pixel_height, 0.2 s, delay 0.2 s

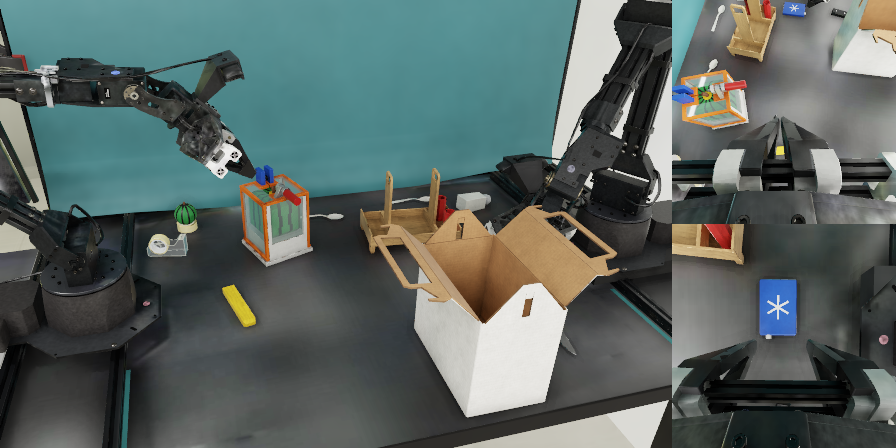R 332 574 916, -10 86 50, 97 -2 24, 58. L -132 374 826, 65 71 27, 39 0 -92, 0. Camera 627, 0 49 87, 100 0 0

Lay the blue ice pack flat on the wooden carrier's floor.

R510257033499500501501 L249170253500500500500
